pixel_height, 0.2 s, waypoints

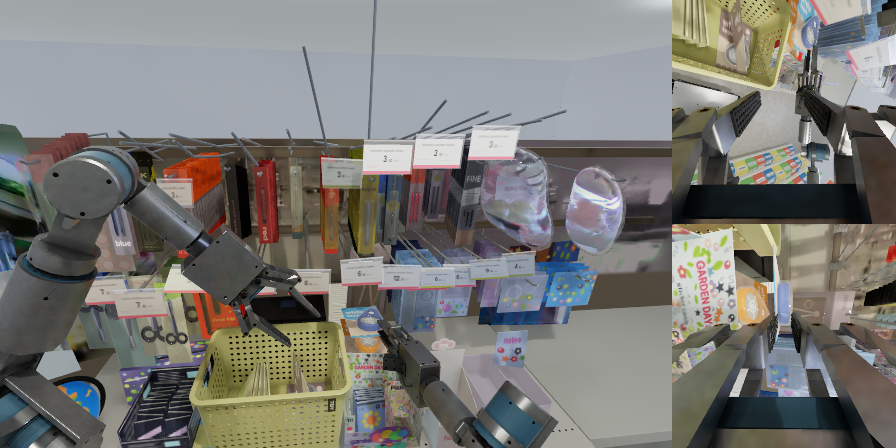R 119 494 627, -23 20 95, -1 -98 20, 18. L -56 353 454, 59 78 22, 69 -63 36, 59. Base. Camera 745, 1 34 94, 100 -2 0

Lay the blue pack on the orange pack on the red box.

R383329249500500500482 L300326392500500500502 B500500500
